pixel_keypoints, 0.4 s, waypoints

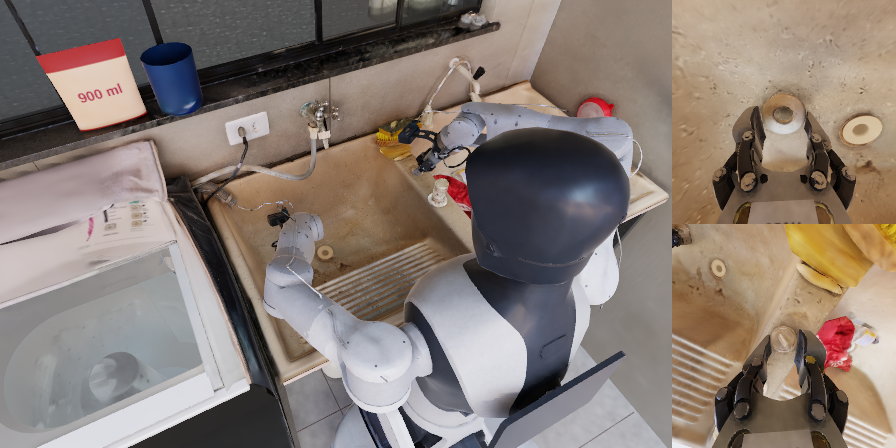R 254 -166 1360, -37 37 85, 56 -65 52, 32. L -158 97 1480, -27 31 91, 89 -28 36, 57. Camera 1261, 0 -62 -78

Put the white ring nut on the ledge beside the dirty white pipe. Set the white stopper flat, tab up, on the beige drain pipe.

R606359469579397473585386470 L470518475472529476453538478
